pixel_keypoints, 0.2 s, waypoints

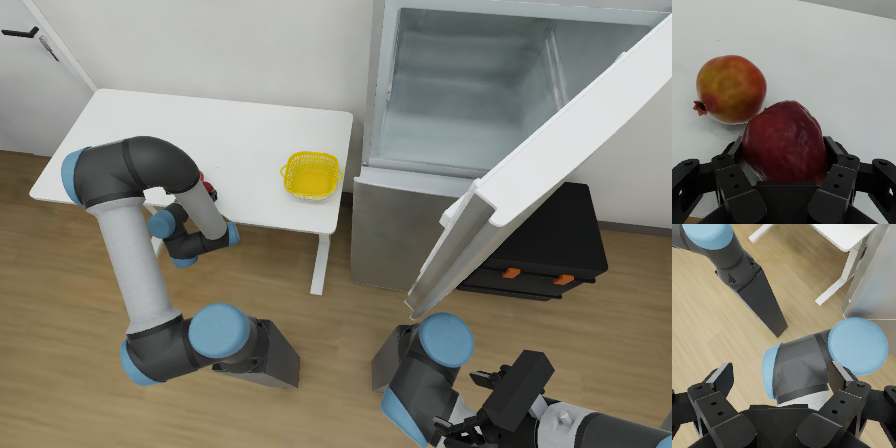R 183 262 511, -39 19 90, 74 -52 43, 85. L -490 -115 1283, 12 -42 90, 99 -3 -14, 66. Camera 1116, -1 -47 -88

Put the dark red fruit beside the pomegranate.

R694803500 L354472503376453505364455501
